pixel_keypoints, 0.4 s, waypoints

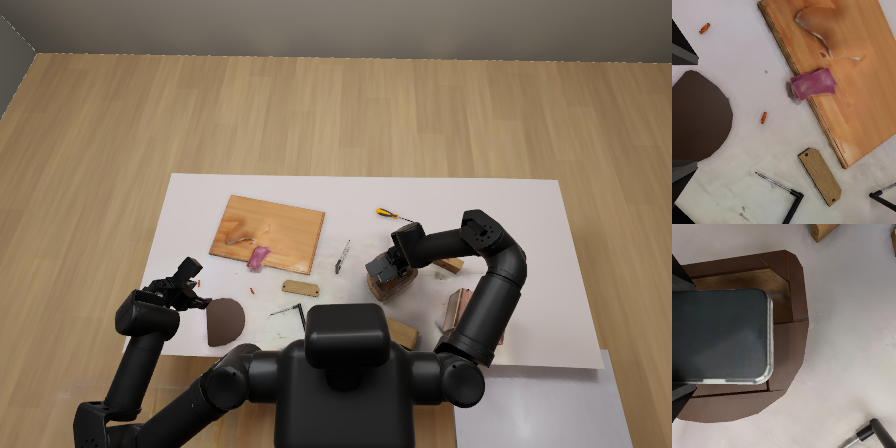R 218 161 1279, 1 40 92, -46 -81 36, 65. L -431 222 1091, 25 14 96, 74 61 -29, 71. Camera 1375, -2 -40 -92

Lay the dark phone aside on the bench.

R600586475600608482584589473 L340607500374616501358591499
